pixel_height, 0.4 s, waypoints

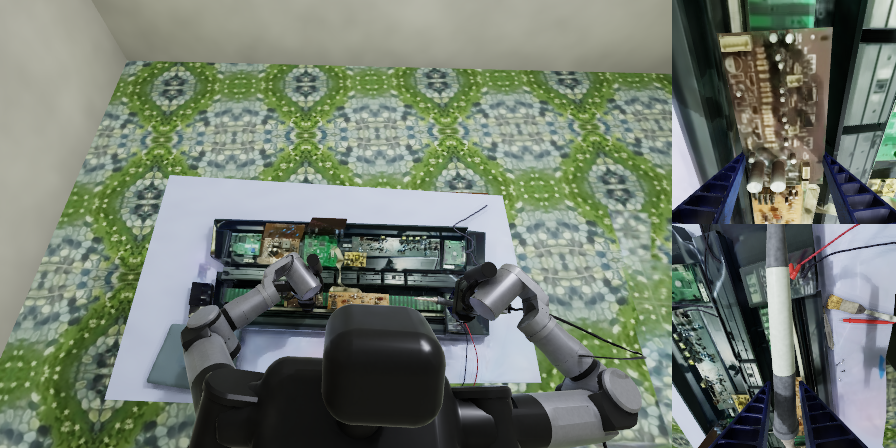R 332 1062 284, -2 99 16, -21 15 -97, 26. L -82 1235 356, 3 100 8, 4 -8 100, 69. Camera 1318, 0 89 46, 100 0 0

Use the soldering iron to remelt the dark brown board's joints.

R451304255500500500474 L312297073499500501460
